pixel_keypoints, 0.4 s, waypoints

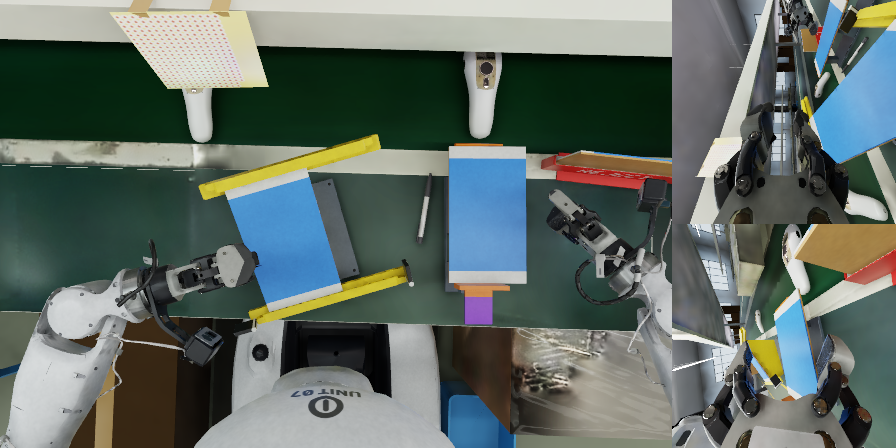R 371 -39 808, -54 -72 45, 45 21 87, 95. L -129 55 701, 96 -28 0, 1 3 100, 26. Camera 962, -1 -3 -100

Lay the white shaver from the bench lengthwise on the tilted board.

R735426444665355520703399479 L336590500416554503410557497
